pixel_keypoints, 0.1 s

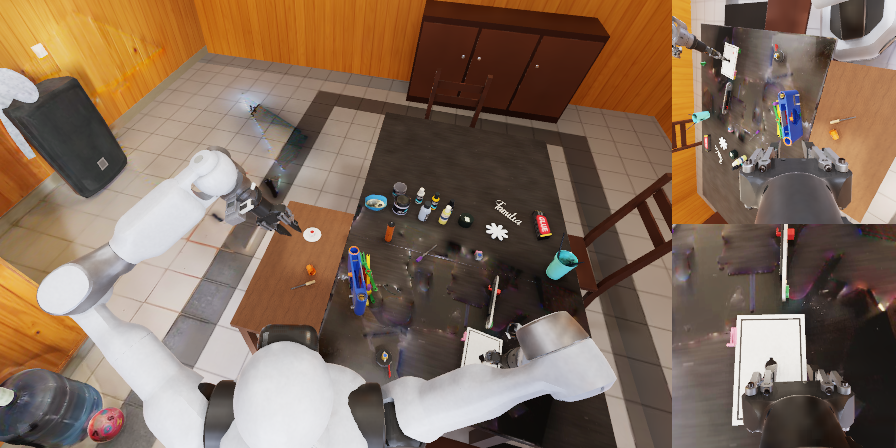R 509 447 1060, 6 39 92, 92 33 -20, 48. L -119 23 937, 50 47 73, -86 31 40, 35. Camera 1162, 2 -63 -77

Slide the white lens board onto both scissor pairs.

R661663521640658519646661531 L431481500450517502467507498
